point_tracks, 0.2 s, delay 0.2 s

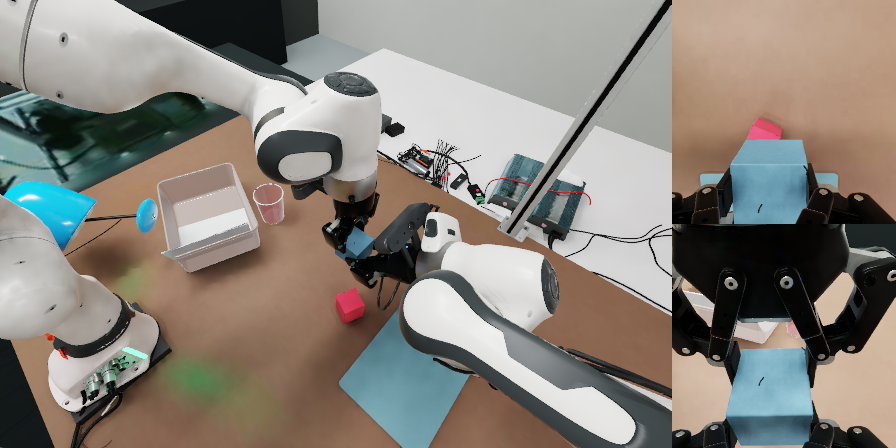R 48 61 663, -61 -6 79, 67 -58 47, 57. L 30 33 654, 0 64 77, 67 -57 47, 57. Camera 772, 0 -63 -77
0: (402.5, 261.7, 0.568)
1: (347.0, 264.4, 0.645)
2: (369.8, 242.0, 0.681)
10: (353.0, 200.2, 0.561)
11: (362.0, 229.4, 0.672)
12: (338.3, 251.0, 0.636)

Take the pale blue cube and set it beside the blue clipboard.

0: (403.5, 261.5, 0.564)
1: (353.9, 258.1, 0.651)
2: (364.5, 247.6, 0.668)
10: (353.0, 200.8, 0.560)
11: (356.0, 235.5, 0.661)
12: (344.8, 245.7, 0.644)
